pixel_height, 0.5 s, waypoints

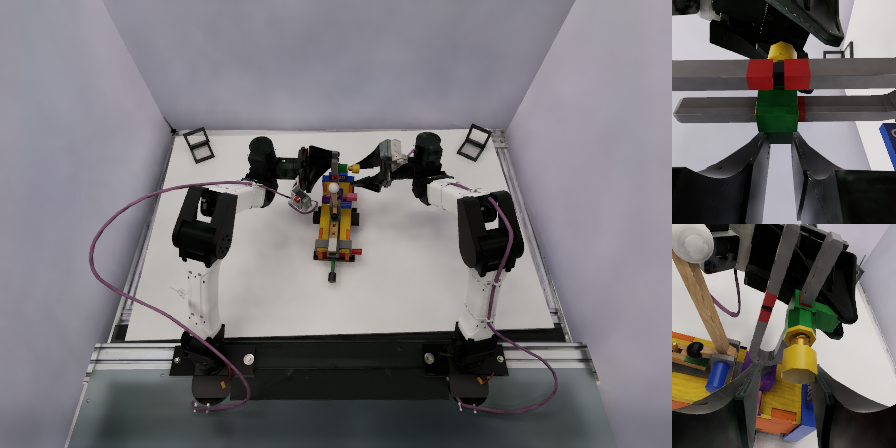R 44 775 613, -100 2 -1, -2 -33 94, 40. L -11 755 648, 100 -1 -5, 1 100 -1, 19. Camera 961, -1 86 51, 100 1 0

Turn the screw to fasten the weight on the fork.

R356167205641501501501 L334159206500499500481
